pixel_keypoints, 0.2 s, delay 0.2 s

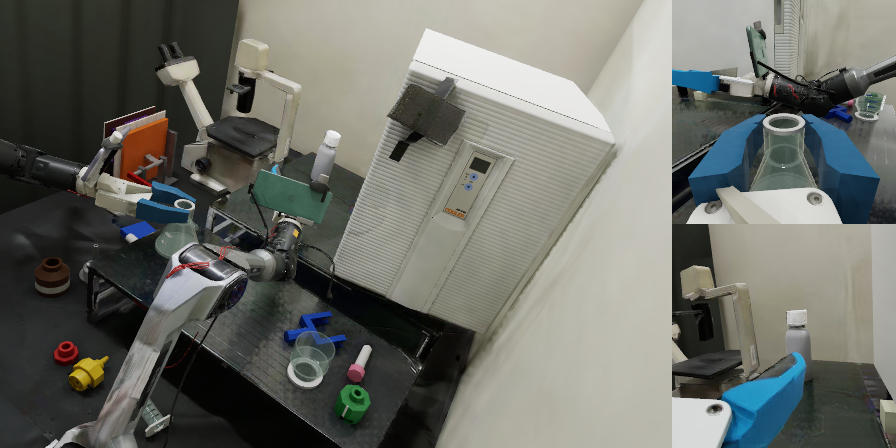R -92 -104 1116, 6 -67 74, 91 34 23, 97. L -288 -28 910, 96 25 15, 0 52 -85, 31. Camera 786, 29 -81 -51

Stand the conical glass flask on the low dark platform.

R455484500437420499485449501 L290460505350488522353480492
